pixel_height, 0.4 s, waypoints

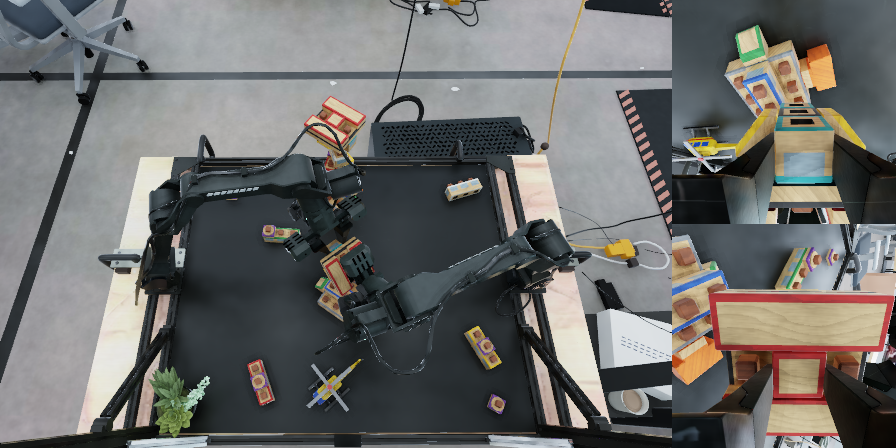R 35 839 271, -46 60 65, -38 -80 47, 31. L -4 839 319, 29 90 -34, 80 -3 60, 31. Camera 1010, 0 91 41, 100 0 0

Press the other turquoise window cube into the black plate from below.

R353270171500500500469 L335249171500500500514
